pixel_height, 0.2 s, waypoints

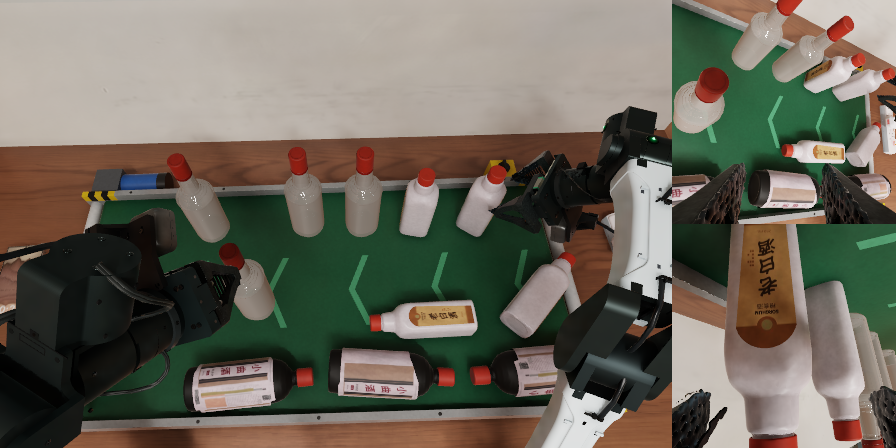R 284 655 408, -57 74 36, -56 -3 -83, 85. L -143 464 181, 36 67 65, 86 -51 6, 43. Camera 843, -2 88 48, 100 2 0

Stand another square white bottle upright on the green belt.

R538201212509485489501 L218281378500500500501
